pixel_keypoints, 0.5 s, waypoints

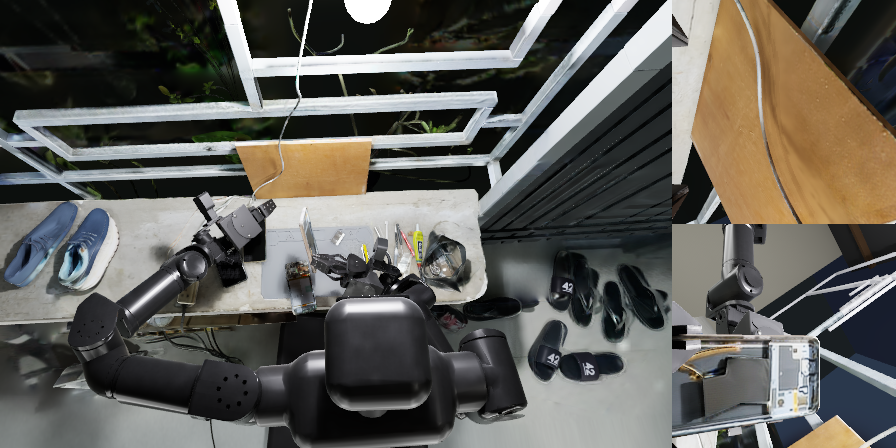R -54 100 1036, -95 -30 -12, 8 -59 81, 3. L -208 -57 1129, 57 -57 59, 63 -15 -76, 95. Camera 1216, 0 -32 -95

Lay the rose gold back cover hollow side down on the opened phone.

R521573500480557503481551497 L415528481460517422452495450
